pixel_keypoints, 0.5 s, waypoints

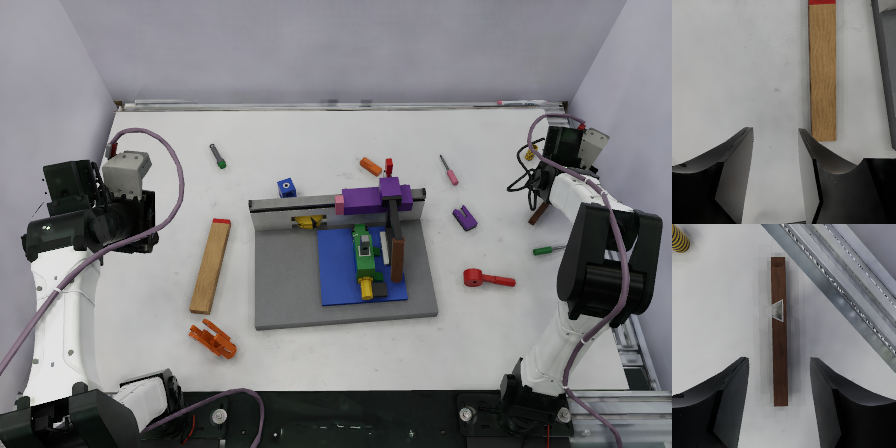R 463 -70 1066, 50 -11 86, 74 57 -35, 46. L -336 18 871, 10 -15 98, 99 13 -8, 35. Camera 954, 0 -52 -86

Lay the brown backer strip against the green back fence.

R707461508698443509728470508 L271534500325518500293512501
